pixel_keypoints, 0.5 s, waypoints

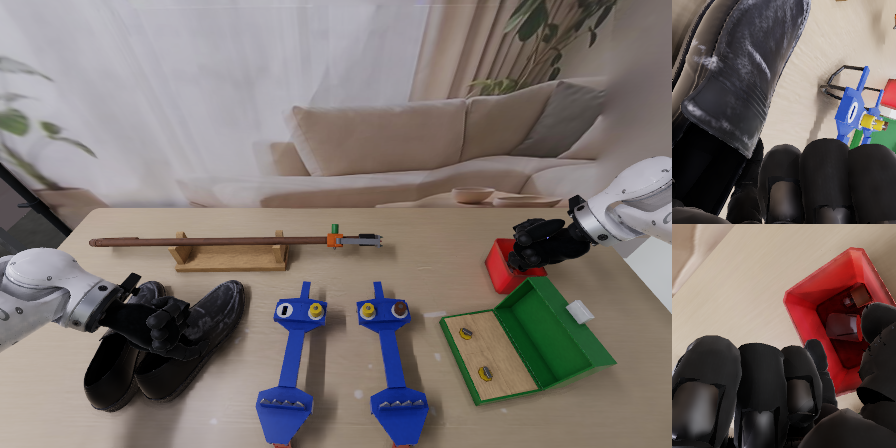R 433 55 638, 42 24 87, 88 -32 -34, 36, tips -18 -127 203, 3 -174 207, -4 -124 119, -5 -129 104, 21 -117 96. L -296 214 571, 9 45 89, 96 18 -19, 64, tips -39 113 207, -14 193 202, -4 128 108, 4 136 94, 15 128 80. Camera 622, -1 -70 -72

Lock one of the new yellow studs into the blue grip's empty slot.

R711496430681523444714510439t500500500i500500500m500500500r500500500l500500500 L316639483365655495346650478t500500500l500500500
